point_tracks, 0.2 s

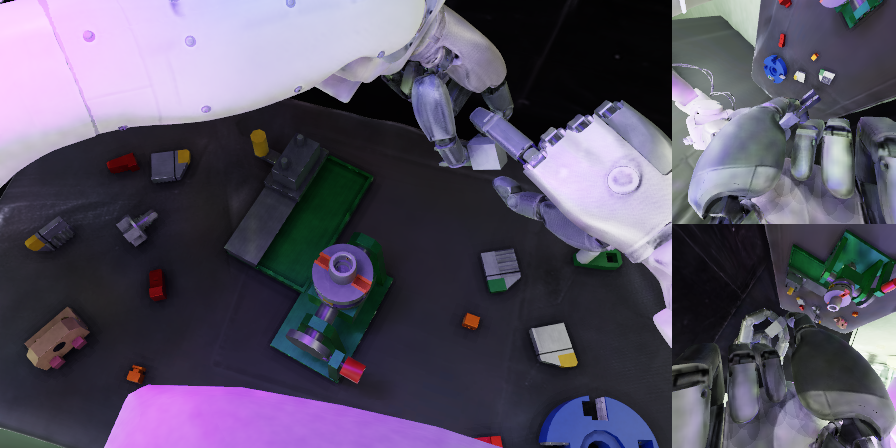R 152 -64 520, -32 -32 89, 34 84 42, 46, tips -49 -65 202, -45 -120 202, -21 -75 99, -2 -79 92, 15 -87 82. L 128 -65 545, 13 76 64, 55 -59 59, 6, tips -39 90 191, -40 103 192, -20 75 102, 0 77 96, 19 83 84. Camera 796, 0 -40 -92
0: (597.7, 188.1, 0.413)
1: (493.6, 120.8, 0.506)
2: (509.2, 185.7, 0.534)
3: (-0.049, -0.065, 0.202)
4: (-0.045, -0.120, 0.202)
5: (-0.021, -0.075, 0.099)
6: (-0.002, -0.079, 0.092)
7: (0.015, -0.087, 0.082)
10: (471.8, 34.8, 0.468)
11: (474.8, 149.5, 0.552)
12: (463.7, 163.4, 0.537)
13: (-0.039, 0.090, 0.191)
14: (-0.040, 0.103, 0.192)
15: (-0.020, 0.075, 0.102)
16: (0.000, 0.077, 0.096)
17: (0.019, 0.083, 0.084)

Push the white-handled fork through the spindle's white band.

0: (593.8, 186.5, 0.416)
1: (490.8, 119.1, 0.509)
2: (506.8, 185.4, 0.537)
3: (-0.049, -0.066, 0.202)
4: (-0.045, -0.119, 0.202)
10: (471.8, 34.8, 0.468)
11: (473.6, 151.0, 0.551)
12: (464.9, 161.8, 0.539)
16: (0.000, 0.077, 0.095)
